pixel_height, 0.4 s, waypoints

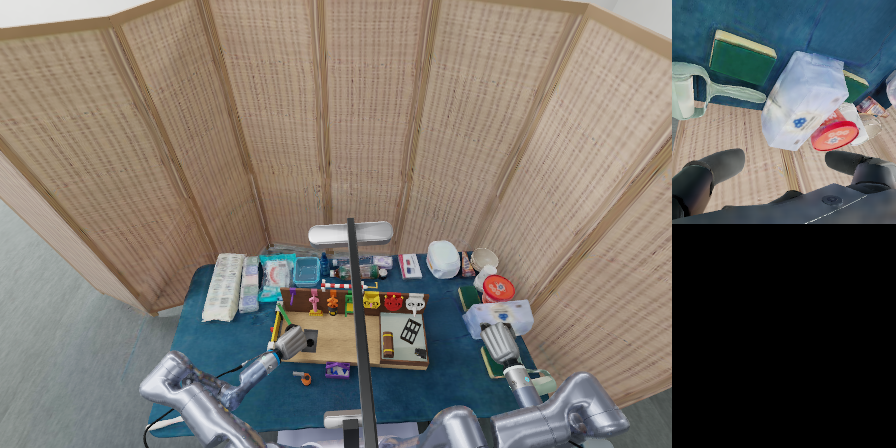R 493 1000 440, 38 82 42, -49 -21 85, 62, tips -15 88 131, -23 143 135, -28 81 85, -45 82 78, -63 85 73. L -188 1123 489, -22 87 43, 87 -2 49, 21, tips -5 93 118, 14 117 145, 16 84 79, 34 90 74, 51 88 66. Camera 1252, -2 73 69, 100 2 0

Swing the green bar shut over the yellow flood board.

R499337252500500500506t500501499i500499500m500500500 L278342127501526503497t500500500i500500500
